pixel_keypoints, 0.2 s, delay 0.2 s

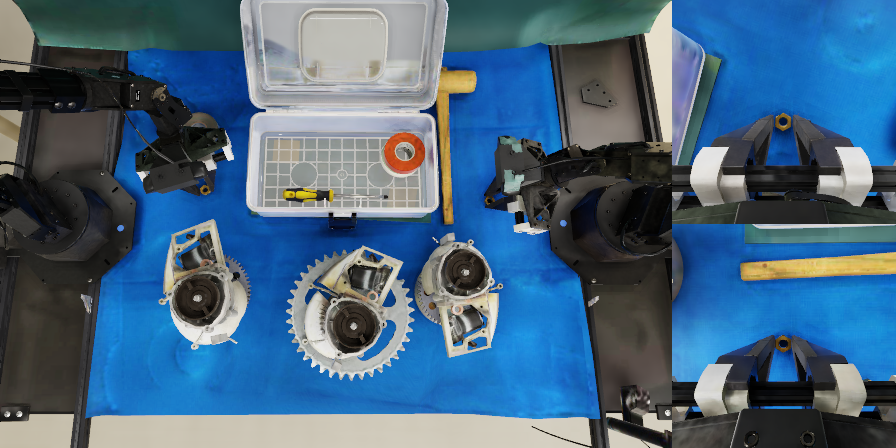R 281 -45 793, -44 21 87, 1 -97 24, 16. L -239 -67 792, 13 58 80, -95 30 -6, 17. Camera 784, 0 -21 -98

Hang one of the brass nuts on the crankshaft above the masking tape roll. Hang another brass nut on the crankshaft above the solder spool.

R727431382663477400662459396 L324353358350442377363437376
